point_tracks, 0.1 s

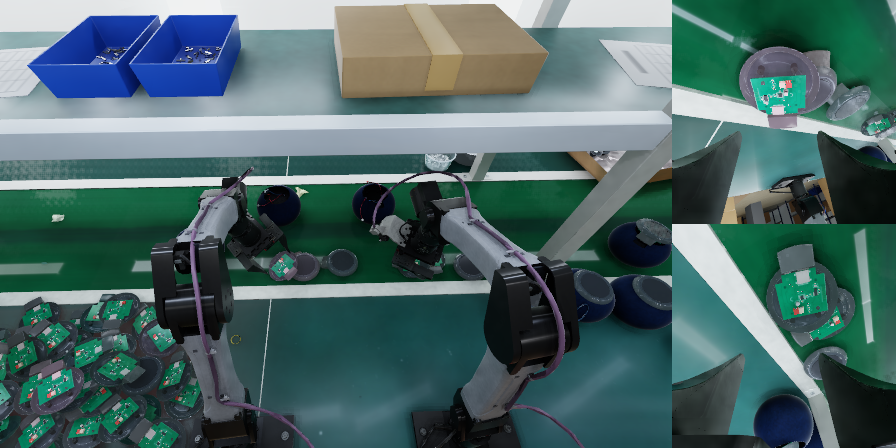R 227 100 828, -8 43 90, 40 -81 43, 77. L -163 93 851, 29 47 84, 72 -69 13, 77. Camera 799, 0 -63 -77
0: (441.7, 245.4, 0.721)
1: (418.5, 279.4, 0.808)
2: (429.3, 247.0, 0.849)
10: (251.5, 239.9, 0.751)
11: (288.0, 246.4, 0.858)
12: (260.9, 272.0, 0.845)

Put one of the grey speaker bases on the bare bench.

0: (435.0, 236.8, 0.740)
1: (414.5, 270.5, 0.829)
2: (422.1, 237.7, 0.869)
10: (254.2, 235.0, 0.760)
11: (290.9, 240.7, 0.865)
12: (265.0, 267.0, 0.854)
